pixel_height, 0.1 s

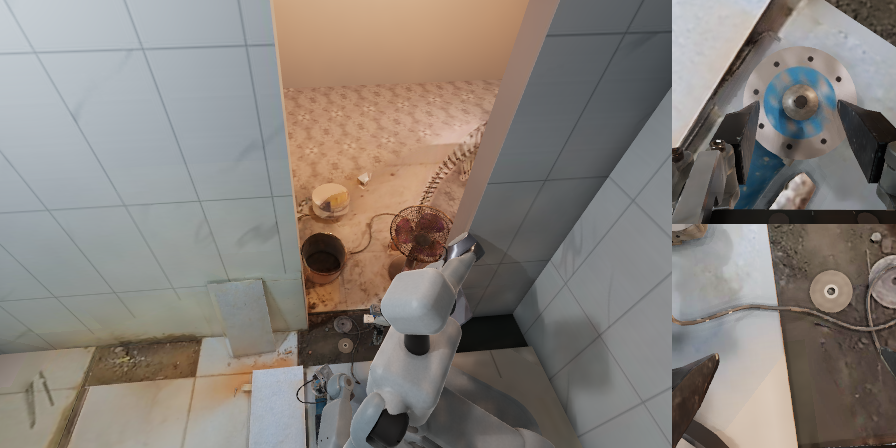R 151 1527 763, -36 93 0, 0 0 100, 101. L -68 1652 591, -29 89 35, 77 0 64, 51. Camera 1768, 0 72 70, 100 0 0

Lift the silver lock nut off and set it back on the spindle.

L321384106500500500499
